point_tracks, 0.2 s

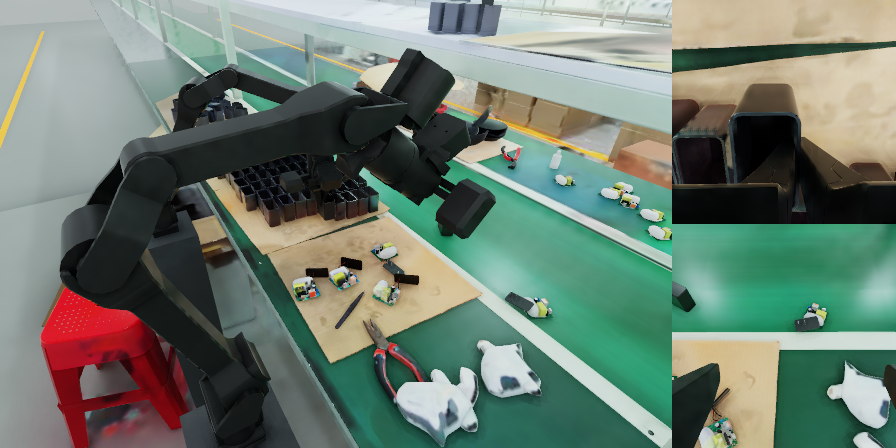R 162 -29 558, 66 33 68, 49 49 -72, 86. L -38 -56 977, 1 83 56, -91 25 -34, 0. Camera 568, -1 -83 -56
0: (404.0, 168.1, 0.477)
1: (425.1, 188.3, 0.596)
2: (477.3, 222.1, 0.520)
10: (318.9, 157.2, 0.910)
11: (317.1, 202.4, 0.974)
12: (324.5, 200.5, 0.981)

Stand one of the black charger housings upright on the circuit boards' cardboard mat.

10: (319.1, 156.1, 0.905)
11: (317.3, 201.6, 0.969)
12: (324.7, 199.7, 0.976)
